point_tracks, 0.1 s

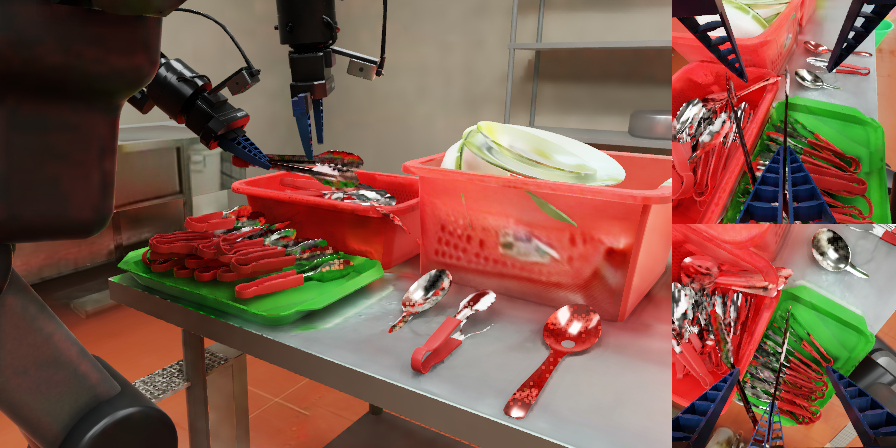R -35 -129 953, 8 94 34, -13 35 -93, 100. L -120 -102 998, 79 61 -3, -28 32 -91, 4. Camera 352, 0 -97 -26
0: (307.0, 67.1, 0.912)
1: (319.7, 135.8, 1.009)
2: (307.7, 152.6, 0.898)
10: (208.8, 120.3, 1.001)
11: (261.8, 165.3, 0.987)
12: (267.4, 162.1, 1.009)

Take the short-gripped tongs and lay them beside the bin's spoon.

0: (307.0, 67.2, 0.915)
1: (319.9, 135.6, 1.012)
2: (307.9, 152.5, 0.900)
10: (208.2, 121.8, 0.995)
11: (261.7, 166.9, 0.982)
12: (266.5, 164.2, 1.000)
